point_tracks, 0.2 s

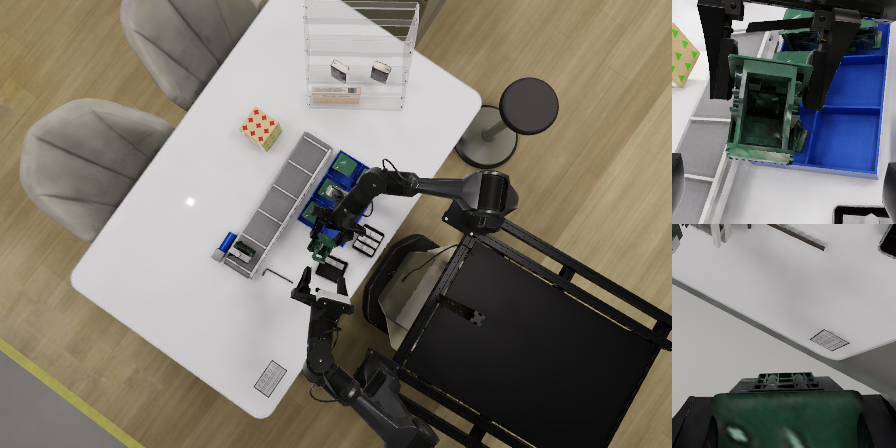R -30 37 988, -56 65 52, 83 36 43, 50. L -29 135 930, 5 -79 61, 87 34 37, 79. Camera 1187, 0 -5 -100
0: (350.7, 207.6, 0.925)
1: (313.5, 233.2, 0.973)
2: (335.6, 242.3, 1.003)
10: (320.9, 323.6, 0.857)
11: (341.4, 283.3, 0.948)
12: (306.7, 272.1, 0.912)

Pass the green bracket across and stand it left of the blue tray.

0: (350.8, 207.7, 0.920)
1: (315.4, 234.9, 0.967)
2: (332.9, 242.6, 0.991)
10: (320.4, 310.4, 0.858)
11: (339.2, 272.7, 0.955)
12: (305.3, 260.4, 0.915)
